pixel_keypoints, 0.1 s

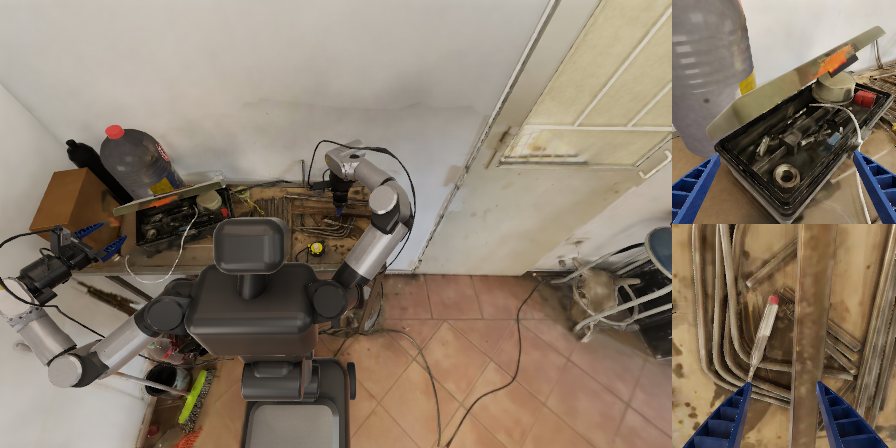R 12 -61 1169, -8 55 83, 5 -83 55, 49. L -734 28 955, 44 -59 68, 89 38 -25, 102. Camera 1029, 0 -55 -84

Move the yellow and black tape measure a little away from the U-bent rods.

R499460472497502471495476478
